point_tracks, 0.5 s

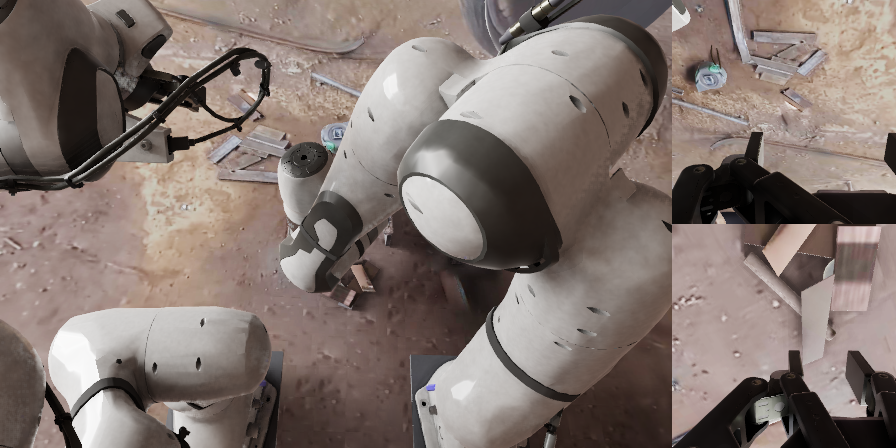R -37 64 976, 2 46 89, -48 78 -39, 39. L -247 -173 684, 4 -2 100, -100 -5 4, 89. Camera 969, -2 -46 -89
0: (314.2, 228.9, 0.870)
1: (325.0, 243.6, 0.988)
2: (310.6, 266.8, 0.965)
10: (124.4, 80.8, 0.564)
11: (128.3, 103.3, 0.686)
12: (202.2, 106.1, 0.682)

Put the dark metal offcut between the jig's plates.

0: (317.1, 231.8, 0.873)
1: (327.6, 245.9, 0.991)
2: (313.1, 269.3, 0.968)
